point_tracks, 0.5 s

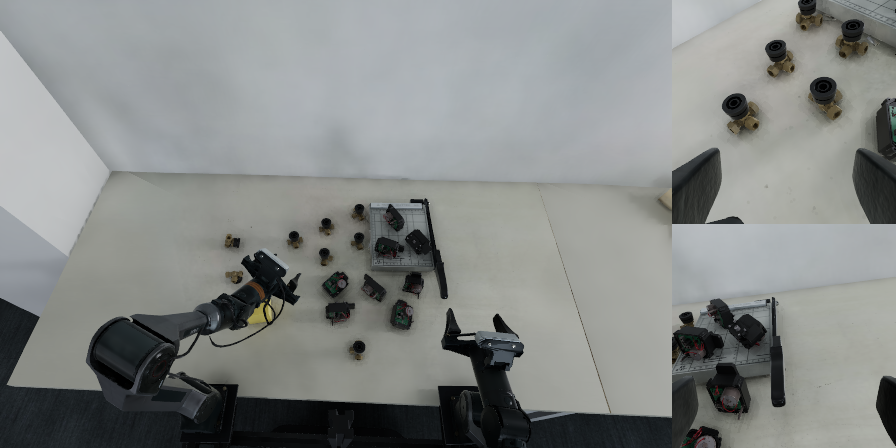R 303 207 803, 4 -65 76, 99 13 7, 99. L -131 112 936, 38 -31 87, 79 60 -13, 73. Camera 937, 0 -54 -84
0: (489.2, 370.1, 0.712)
1: (447.6, 314.9, 0.799)
2: (499.9, 321.1, 0.807)
10: (258.7, 289.2, 0.832)
11: (299.1, 278.9, 0.930)
12: (271.1, 256.6, 0.943)

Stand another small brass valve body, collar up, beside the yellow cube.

0: (489.3, 370.1, 0.712)
1: (447.6, 314.8, 0.799)
2: (499.9, 321.1, 0.806)
10: (238.4, 287.7, 0.827)
11: (274.2, 272.3, 0.938)
12: (240.8, 258.1, 0.940)
